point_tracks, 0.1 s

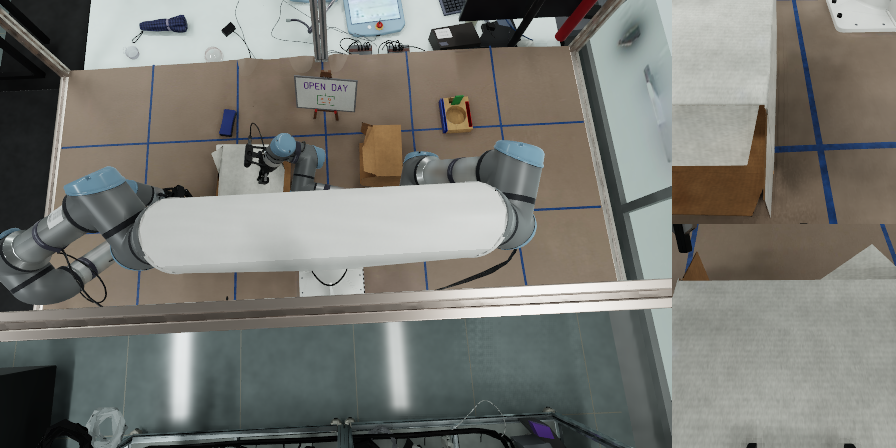R -306 -208 1577, -43 19 88, 2 -98 22, 61. L -552 -61 1589, 58 19 79, -2 98 -22, 0. Camera 1645, -1 -22 -98
0: (268.3, 162.5, 1.471)
1: (259.3, 181.8, 1.568)
2: (260.5, 162.8, 1.586)
10: (172.6, 202.1, 1.493)
11: (199.3, 211.4, 1.586)
12: (199.8, 206.5, 1.591)

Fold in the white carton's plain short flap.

0: (268.5, 162.9, 1.473)
1: (259.6, 182.1, 1.570)
2: (260.8, 163.3, 1.588)
10: (183.9, 204.1, 1.492)
11: (210.0, 213.3, 1.585)
12: (210.4, 208.5, 1.590)
